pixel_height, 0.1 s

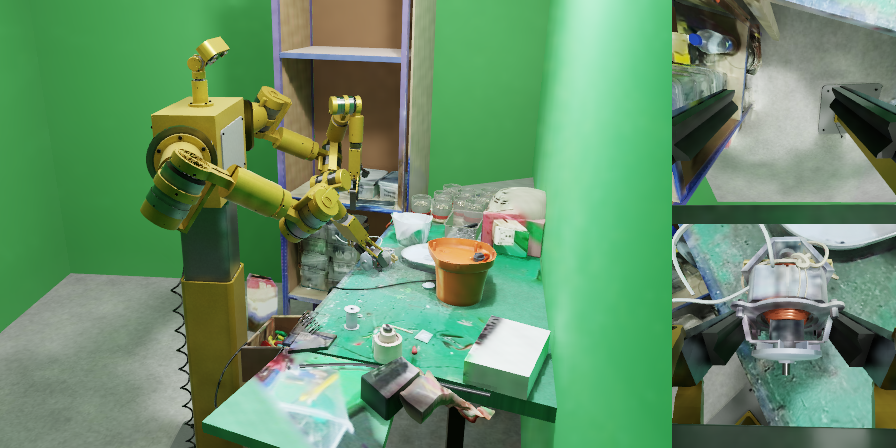R 126 833 1939, 48 79 39, 63 0 -77, 69. L 66 759 2268, -2 100 2, -12 1 -99, 91. Camera 859, 0 34 94, 100 0 0

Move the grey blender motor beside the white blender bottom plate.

R374261024500500500459 L354207100500500500500
